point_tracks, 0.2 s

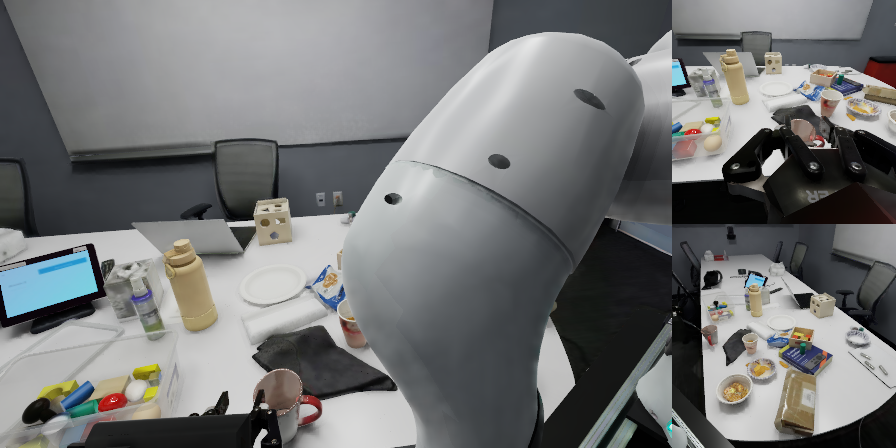R -128 241 446, -1 -15 99, 100 -6 0, 46. Camera 630, -7 -90 -42
0: (209.1, 483.4, 0.327)
1: (218.1, 402.4, 0.446)
2: (266.4, 399.7, 0.446)

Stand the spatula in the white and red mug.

0: (208.3, 468.9, 0.304)
1: (220.4, 387.8, 0.424)
2: (271.0, 385.2, 0.422)
